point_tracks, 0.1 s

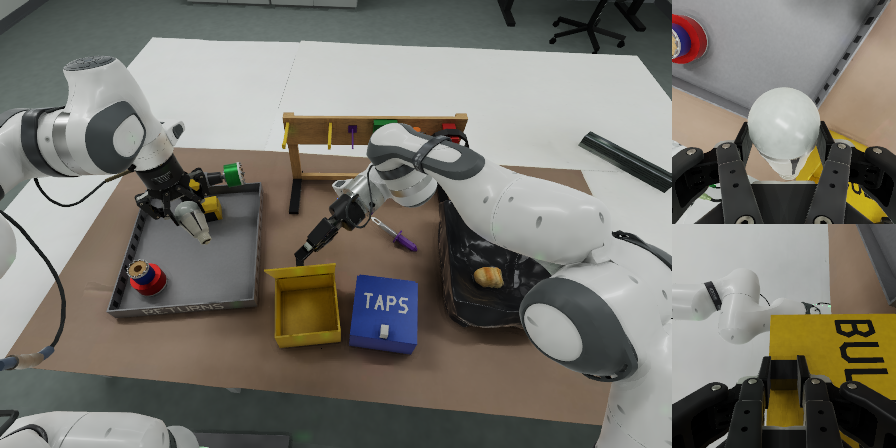R -75 68 746, -72 67 -19, -1 25 97, 23. L -328 -21 765, 9 62 78, 84 -46 28, 57. Camera 866, -1 -58 -81
0: (341.1, 218.1, 0.769)
1: (300.9, 253.3, 0.726)
2: (302.6, 256.6, 0.767)
10: (163.2, 175.4, 0.671)
11: (205.4, 207.0, 0.775)
12: (172.1, 222.8, 0.754)

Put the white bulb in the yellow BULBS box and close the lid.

0: (337.3, 214.0, 0.776)
1: (297.2, 248.2, 0.739)
2: (297.9, 250.3, 0.758)
10: (184.5, 181.7, 0.620)
11: (213.2, 221.5, 0.717)
12: (195.2, 223.1, 0.714)
